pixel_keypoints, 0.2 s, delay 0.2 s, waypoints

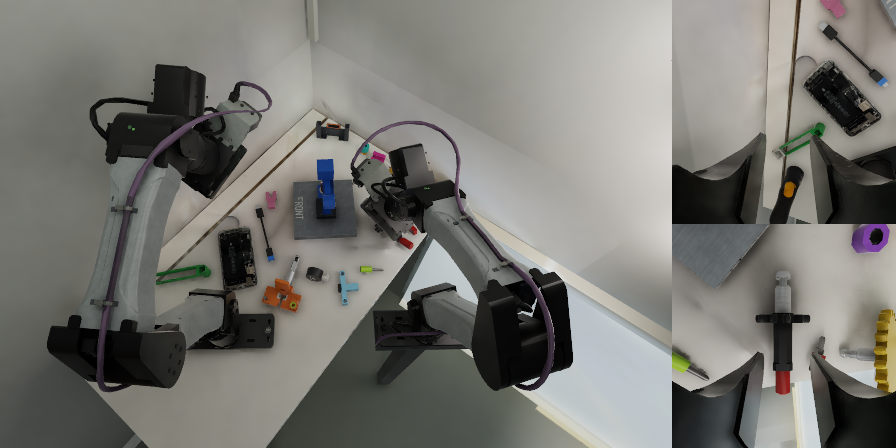R 121 -6 875, -26 3 96, 67 -71 20, 38. L -226 -81 711, 3 -4 100, 79 62 0, 36. Camera 837, 1 -47 -88

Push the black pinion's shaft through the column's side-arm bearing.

R579496508545514507564483508 L345423500384444500363418500
